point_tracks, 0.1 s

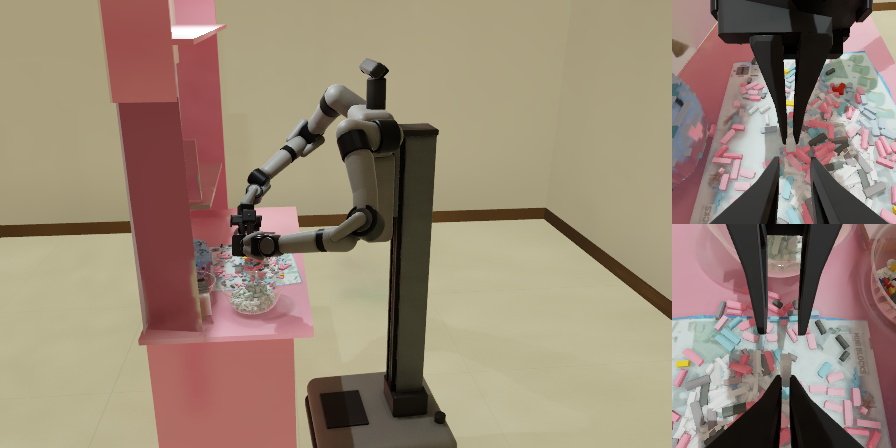R -292 65 1970, 9 89 -44, -98 0 -20, 5. L -281 70 1926, -18 3 98, 98 0 18, 20. Base. Camera 850, 0 -94 -34
0: (245.7, 211.5, 2.023)
1: (250.3, 244.0, 1.972)
2: (242.6, 244.0, 1.967)
10: (249.5, 246.0, 1.808)
11: (254.1, 245.7, 1.930)
12: (241.6, 245.9, 1.922)
base: (0.000, 0.000, 0.000)

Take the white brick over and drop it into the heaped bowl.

0: (245.3, 211.1, 2.021)
1: (248.8, 243.4, 1.968)
2: (242.6, 243.4, 1.965)
10: (249.1, 245.8, 1.808)
11: (254.0, 245.6, 1.929)
12: (241.1, 245.7, 1.922)
